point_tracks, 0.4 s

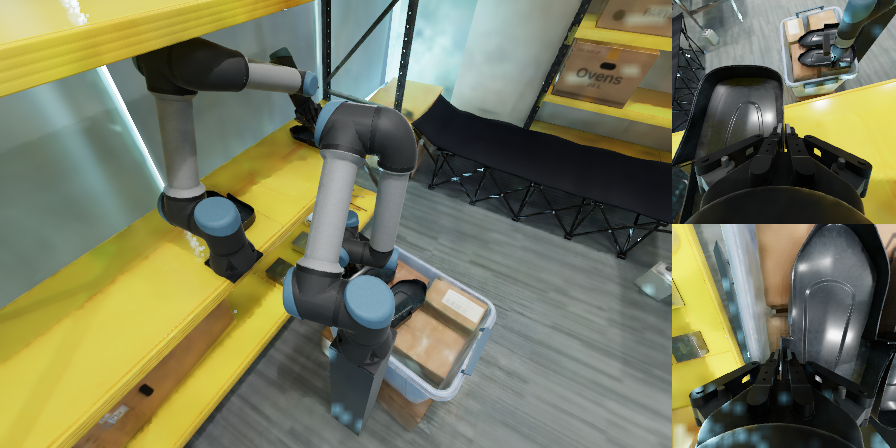R 50 191 1242, 4 73 68, 68 48 -55, 9. L -83 -390 1269, 42 78 46, -71 60 -37, 4. Camera 848, 0 -69 -72
0: (348.2, 252.0, 1.160)
1: (346.1, 270.2, 1.249)
2: (351.2, 274.2, 1.234)
10: (301.6, 99.4, 1.213)
11: (313.5, 129.4, 1.265)
12: (317.8, 126.5, 1.273)

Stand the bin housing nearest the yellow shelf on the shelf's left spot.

0: (342.0, 241.3, 1.109)
1: (341.2, 261.8, 1.197)
2: (345.1, 264.5, 1.186)
10: (301.6, 99.3, 1.213)
11: (313.8, 129.0, 1.265)
12: (317.4, 126.6, 1.273)
